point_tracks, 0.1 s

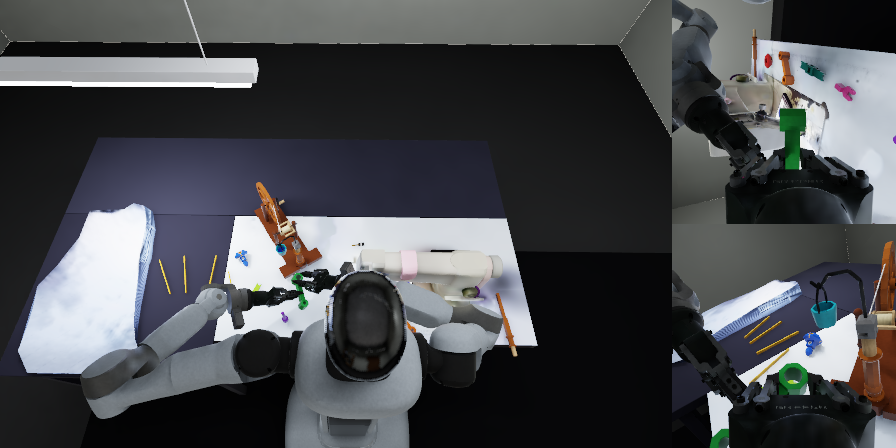R -137 189 1325, -86 -4 51, 43 -59 68, 33. L -125 244 1304, 88 0 48, -40 54 74, 18. Camera 1427, 0 -50 -87
0: (325.9, 281.9, 1.265)
1: (293.2, 283.0, 1.307)
2: (300.8, 272.6, 1.343)
10: (266.3, 297.7, 1.246)
11: (298.0, 296.7, 1.318)
12: (301.6, 292.3, 1.290)

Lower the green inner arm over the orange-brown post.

0: (326.2, 282.2, 1.265)
1: (295.9, 280.0, 1.320)
2: (298.8, 276.1, 1.333)
10: (266.3, 297.7, 1.247)
11: (297.0, 297.9, 1.326)
12: (302.7, 291.0, 1.282)
